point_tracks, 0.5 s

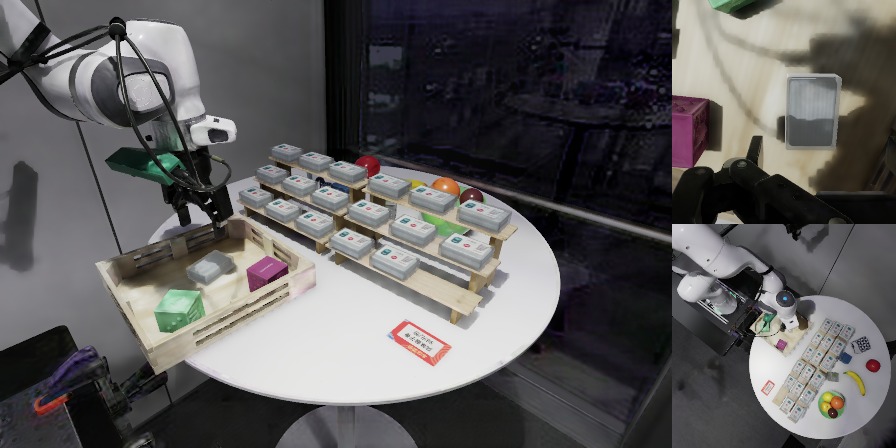R -249 14 705, 2 87 50, -86 -24 45, 83. Camera 453, -1 -87 -49
0: (189.4, 171.1, 0.646)
1: (222.9, 238.4, 0.682)
2: (184.1, 224.7, 0.728)

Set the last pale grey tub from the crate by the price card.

0: (196.0, 197.4, 0.673)
1: (224.7, 260.1, 0.712)
2: (192.0, 247.3, 0.752)
